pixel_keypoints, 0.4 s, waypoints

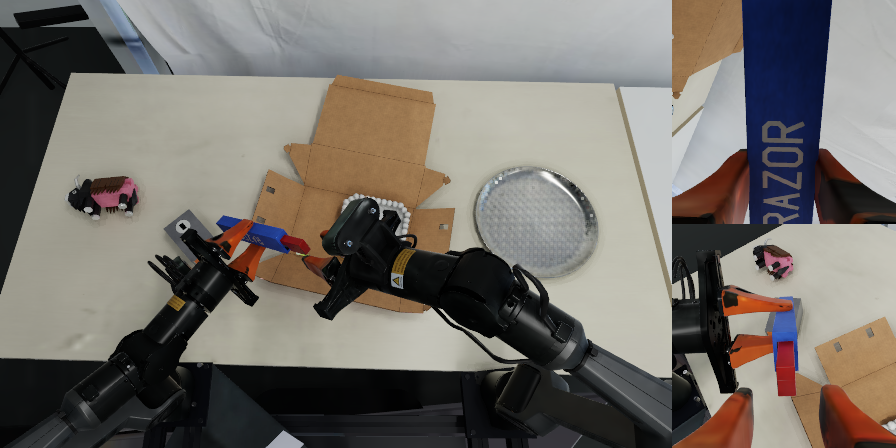R -20 37 578, -72 -12 68, 55 -70 46, 39. L -135 18 680, 55 -72 42, -44 -68 -59, 34. Camera 885, 0 -37 -93

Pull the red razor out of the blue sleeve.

R523557583447557573473508570 L364607500412511515419524486
